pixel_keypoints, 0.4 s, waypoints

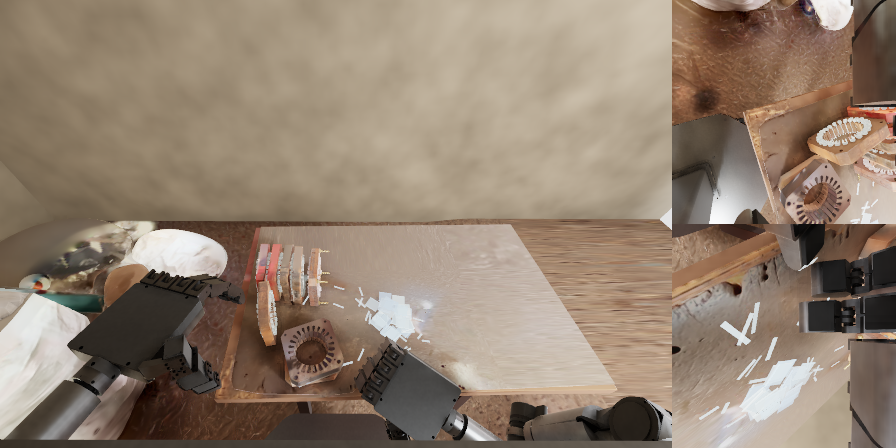R 101 367 678, -7 21 98, 23 96 -19, 13, tips -110 -58 136, -103 -71 132, -77 -85 134, -52 -80 42, -34 -101 42. L -234 227 525, 11 77 63, -41 -54 73, 131, tips -106 20 158, -179 163 137, -155 185 137, -47 84 40, -29 104 40. Base. Camera 758, 1 -72 -70

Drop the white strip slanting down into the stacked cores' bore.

R547702444544697440546716430t500500500i500500500r500500499l500500500 L341630500369639497375744504i500500500m500500500r500500499l500500500 B500500500
